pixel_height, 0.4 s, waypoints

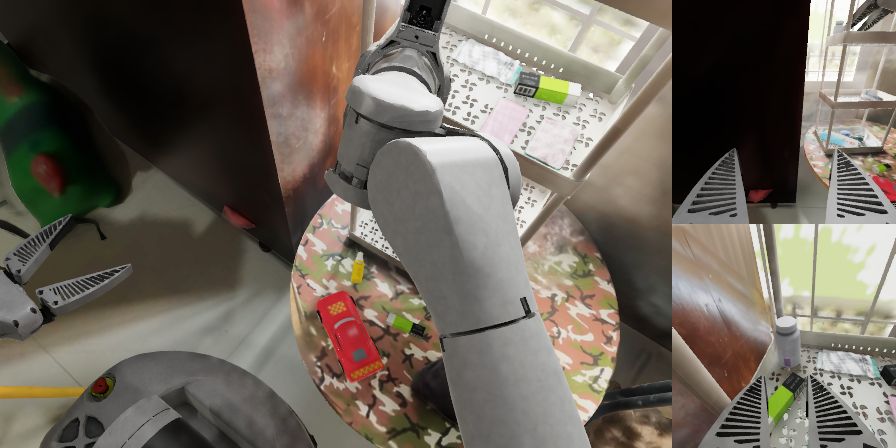R 98 484 472, 19 57 80, 95 9 -29, 52. L -358 670 279, 57 36 74, 79 -1 -61, 119. Camera 1019, 0 90 43, 100 0 0

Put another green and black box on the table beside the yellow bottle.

R412058526500500499499
